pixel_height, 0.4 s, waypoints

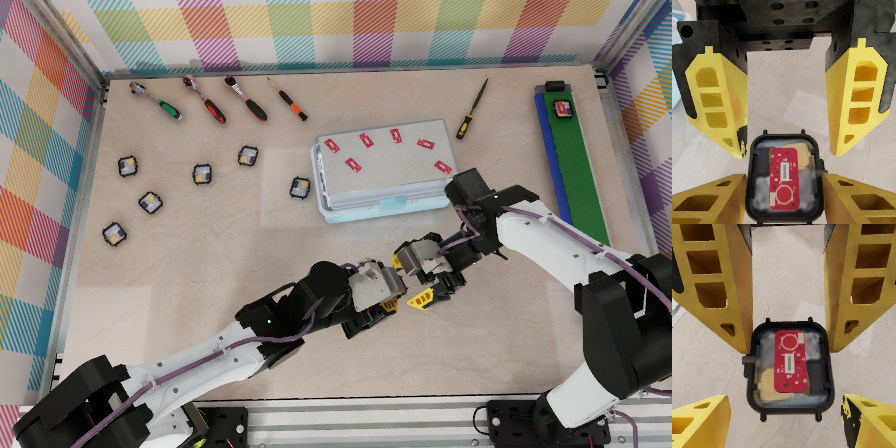R 104 804 197, -75 55 -36, -42 3 91, 56. L 67 787 183, 78 53 34, 40 -1 -92, 37. Camera 902, -2 93 36, 100 2 0

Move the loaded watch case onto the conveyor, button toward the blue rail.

R403283115501501507501 L385290115500500500463
